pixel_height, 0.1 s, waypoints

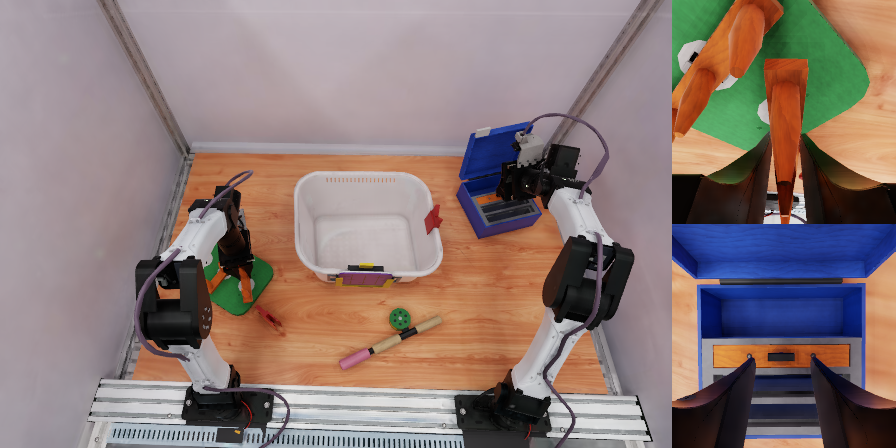R 451 858 617, -18 66 73, 97 -1 25, 44. L -247 912 396, 2 100 4, 98 -3 22, 22. Camera 970, -1 86 51, 100 1 0

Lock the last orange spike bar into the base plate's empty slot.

R507189110499501500501 L243276045496499501478
